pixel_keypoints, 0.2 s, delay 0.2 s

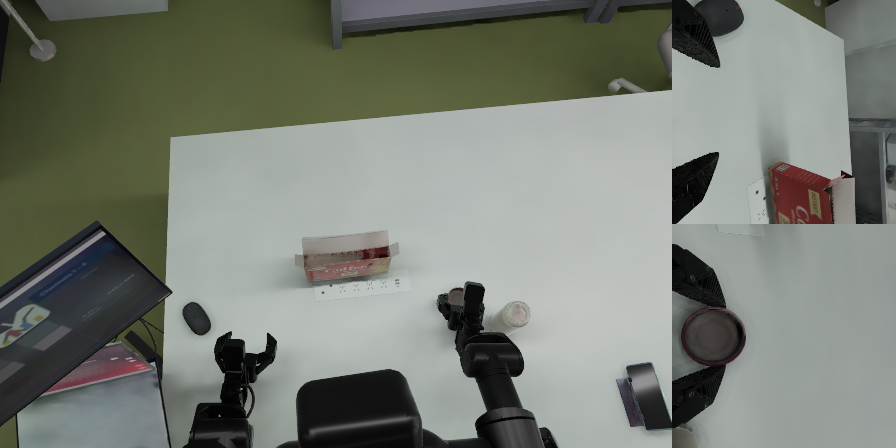R 362 217 1480, 13 -28 95, 98 15 -8, 67. L -232 286 1361, 2 -50 87, 100 3 -1, 95. Camera 1468, -2 -39 -92

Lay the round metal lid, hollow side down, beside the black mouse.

R624640456609605455625610461 L406706496437659494396655497
